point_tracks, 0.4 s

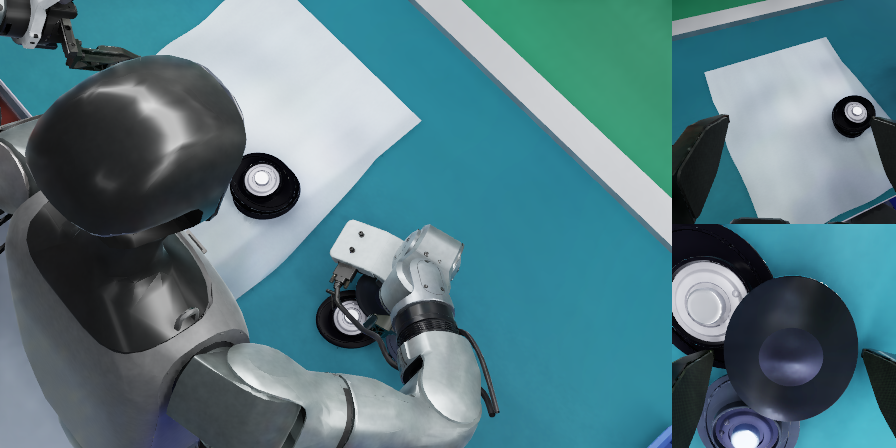R 65 84 1266, -18 29 94, 51 -79 34, 81. L -220 -203 1138, 78 0 62, 31 87 -39, 82. Camera 1230, 0 -35 -94
0: (420.0, 272.1, 1.153)
1: (371.0, 334.8, 1.248)
2: (415.0, 262.4, 1.283)
10: (6.2, 10.6, 1.063)
11: (132.0, 65.1, 1.118)
12: (108.4, -14.9, 1.158)

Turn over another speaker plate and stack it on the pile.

0: (419.2, 271.7, 1.153)
1: (376.9, 323.3, 1.254)
2: (407.5, 272.9, 1.278)
10: (6.0, 10.5, 1.063)
11: (131.8, 65.0, 1.118)
12: (108.2, -15.0, 1.158)
